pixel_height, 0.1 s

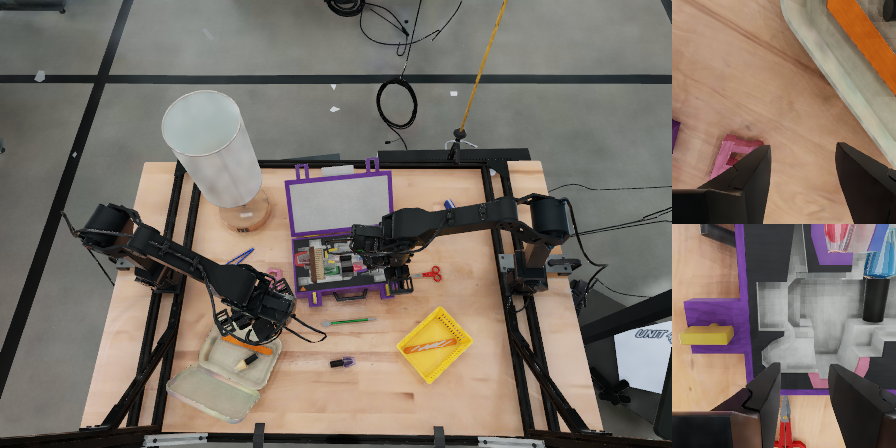R 133 977 323, 0 100 0, -11 0 99, 23. L -194 987 208, 0 100 0, -87 0 -49, 33. Camera 1055, -1 91 41, 100 1 0

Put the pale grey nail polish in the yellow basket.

R385264077500500500501 L257326069499488501499
